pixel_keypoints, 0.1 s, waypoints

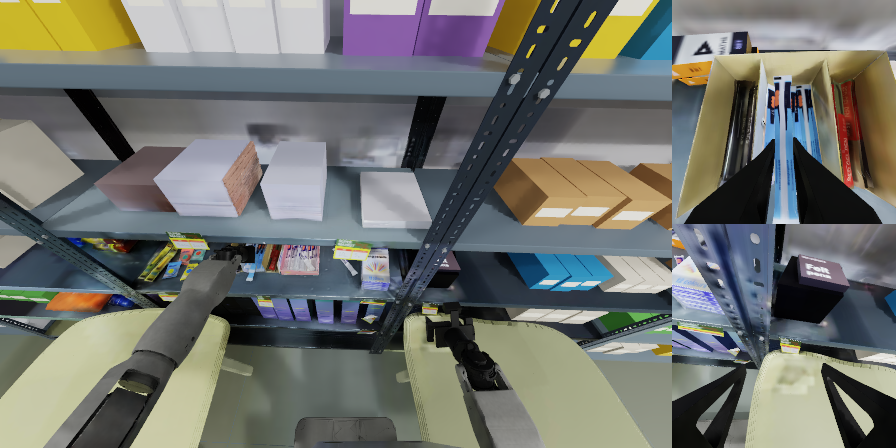R 349 313 708, 7 -16 99, 99 -12 -9, 89. L -372 124 930, -1 3 100, 100 2 1, 21. Base. Camera 842, 1 -69 -73

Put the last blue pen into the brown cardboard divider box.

R622679500588643500622639500 L409554522423548519417549520 B500500500
